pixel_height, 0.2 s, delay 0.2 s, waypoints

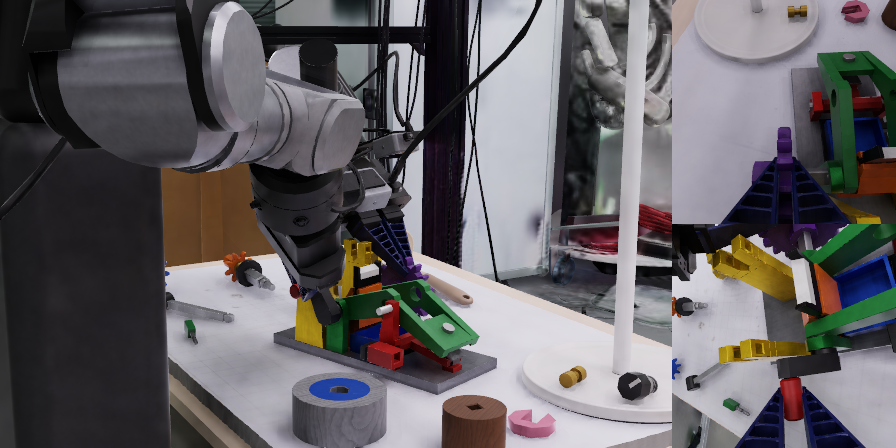R -36 295 1047, 5 71 71, 54 58 -62, 16. L 85 295 1145, 53 68 -52, -70 0 -71, 11. Camera 385, 0 21 98, 100 0 0

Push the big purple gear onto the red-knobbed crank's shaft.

R302288091500500500484 L402267090498498497489
